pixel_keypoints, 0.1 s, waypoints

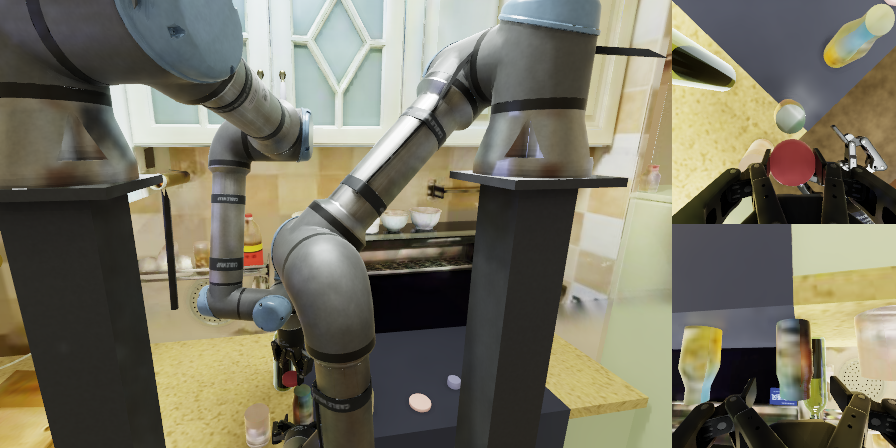R -89 530 897, -3 9 100, -100 1 -3, 88. L -120 428 910, 0 97 23, 81 13 -57, 54. Camera 815, 0 -97 -23

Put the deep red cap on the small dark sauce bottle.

R465825499487787499448789500 L459675498464736510455728485
